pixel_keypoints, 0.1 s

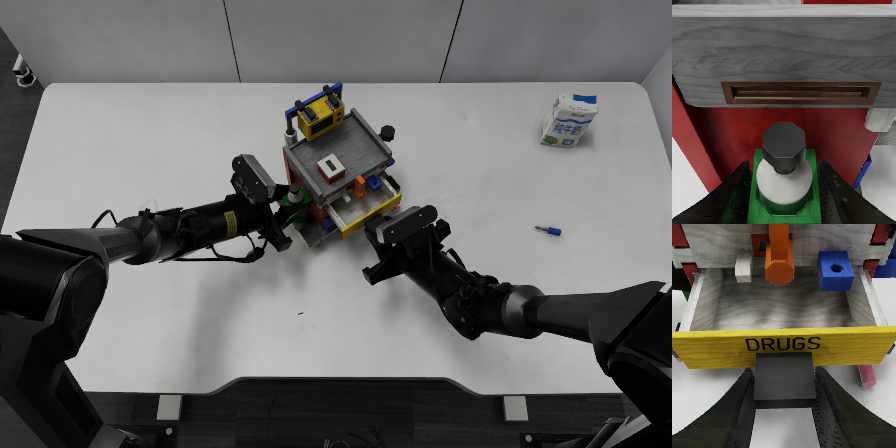R 69 9 815, -49 -43 76, 83 -51 24, 30. L -63 -38 842, 72 -23 66, 56 75 -35, 32. Camera 840, 0 -43 -90

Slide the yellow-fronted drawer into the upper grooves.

R596572495542520500552510492 L398490500464472507457459493
